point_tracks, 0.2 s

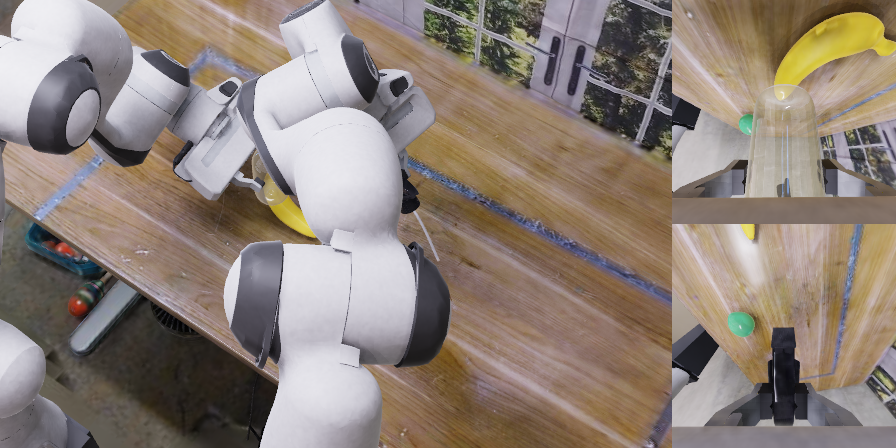R 85 -65 1430, 45 76 47, 72 -62 30, 16. L -109 -90 1591, 81 58 6, 49 -74 46, 57. Camera 1438, 0 -53 -85
0: (357.7, 111.8, 1.373)
1: (385.9, 186.7, 1.424)
2: (403.2, 171.7, 1.435)
10: (207.2, 124.5, 1.584)
11: (280.9, 151.3, 1.609)
12: (255.8, 185.5, 1.573)

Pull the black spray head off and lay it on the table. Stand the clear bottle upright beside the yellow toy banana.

0: (364.6, 118.3, 1.384)
1: (396.6, 191.3, 1.432)
2: (410.7, 178.9, 1.440)
10: (213.2, 122.5, 1.587)
11: (285.7, 150.5, 1.610)
12: (263.2, 181.5, 1.577)
